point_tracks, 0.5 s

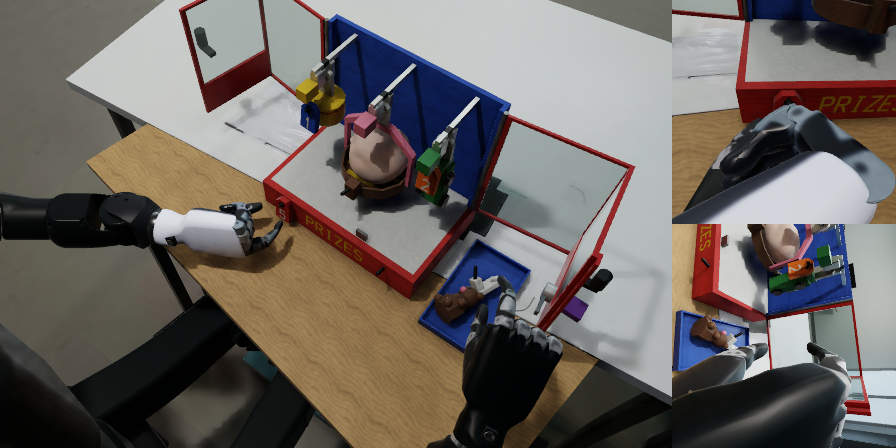R 184 88 675, 0 -62 78, 30 -75 -59, 41, tips -22 102 165, -25 162 181, -27 98 112, -47 103 114, -63 103 107. L -114 -13 930, 63 -24 73, 71 55 -43, 42, tips 48 104 159, 50 169 163, 42 111 102, 62 113 95, 78 117 89. Camera 821, 0 -54 -84
0: (515.2, 382.6, 0.580)
1: (479.2, 314.7, 0.692)
2: (502.5, 280.7, 0.657)
3: (-0.022, 0.102, 0.165)
4: (-0.025, 0.162, 0.181)
5: (-0.027, 0.098, 0.112)
6: (-0.047, 0.103, 0.114)
7: (-0.063, 0.103, 0.107)
10: (208.2, 234.8, 0.841)
11: (279.2, 226.4, 0.916)
12: (254.2, 205.8, 0.943)
13: (0.048, 0.104, 0.159)
14: (0.050, 0.169, 0.163)
15: (0.042, 0.111, 0.102)
16: (0.062, 0.113, 0.095)
17: (0.078, 0.117, 0.089)

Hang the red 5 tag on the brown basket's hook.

0: (579.6, 429.1, 0.569)
1: (521.6, 344.9, 0.674)
2: (564.6, 315.4, 0.637)
3: (-0.022, 0.103, 0.165)
4: (-0.025, 0.161, 0.181)
10: (209.0, 233.6, 0.841)
11: (281.3, 226.3, 0.914)
12: (253.8, 203.6, 0.944)
13: (0.048, 0.105, 0.159)
